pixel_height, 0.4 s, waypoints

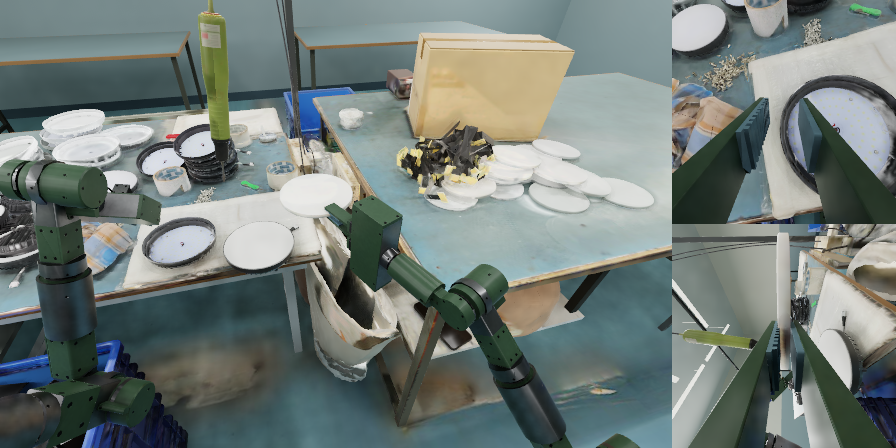R -4 377 490, -61 0 80, 0 100 0, 8. L -415 429 530, -8 75 65, 100 8 2, 26. Base. Head 0 40. Camera 522, 0 64 77, 100 0 0

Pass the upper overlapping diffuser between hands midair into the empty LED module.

R333212145500500500492 L177210097524535554501 B500500500
